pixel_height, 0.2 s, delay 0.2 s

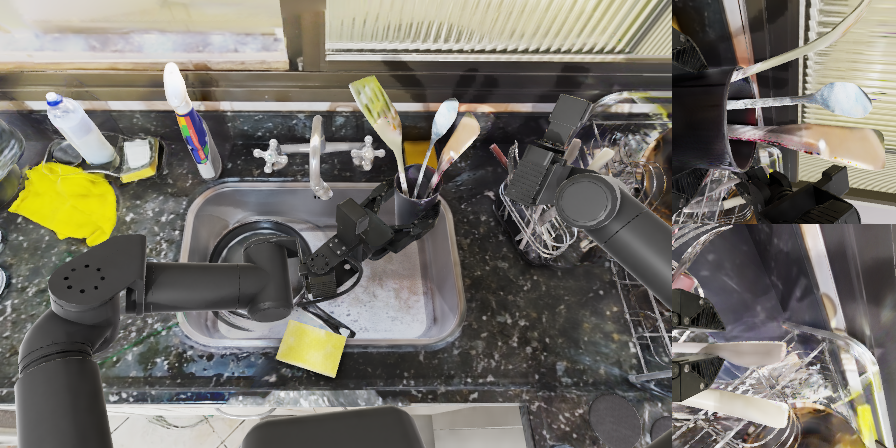R 451 718 464, 56 69 47, 78 -23 -59, 23. L 166 679 395, 75 2 66, 66 -11 -74, 73. Camera 1015, 1 90 44, 100 -1 0

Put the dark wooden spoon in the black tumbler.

R559173298500500500498 L423192337500500500477
